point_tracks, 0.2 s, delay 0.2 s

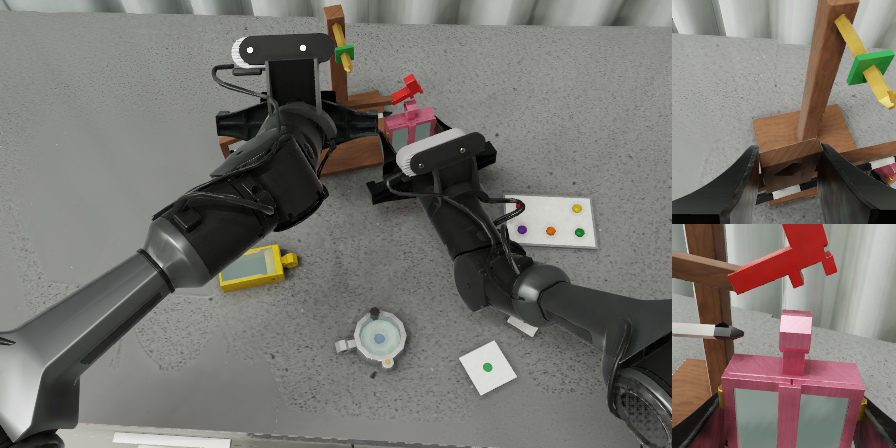R 92 -105 766, -32 -74 60, 94 -33 10, 62. L -34 -125 665, 5 -42 91, 100 -1 -5, 30. Camera 715, -4 -47 -88
0: (454.2, 209.0, 0.694)
1: (380.2, 148.3, 0.762)
2: (443.0, 127.2, 0.770)
10: (291.6, 139.4, 0.556)
11: (327.7, 105.5, 0.664)
12: (280.6, 106.4, 0.666)

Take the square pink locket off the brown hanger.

0: (459.6, 219.9, 0.693)
1: (400.2, 152.8, 0.762)
2: (431.6, 141.9, 0.766)
10: (291.6, 139.7, 0.556)
11: (313.6, 105.9, 0.665)
12: (294.7, 106.2, 0.666)
